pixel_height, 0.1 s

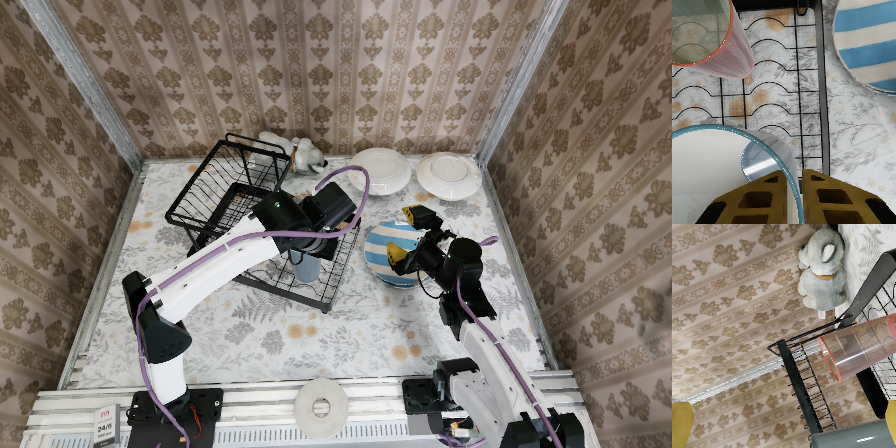R 151 692 452, -54 16 82, -21 92 -32, 97. L -25 687 414, 13 89 44, 94 2 -33, 7. Camera 924, 1 83 56, 100 -1 0

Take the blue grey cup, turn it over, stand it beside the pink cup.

R399230229498500500500 L316234244506500503493
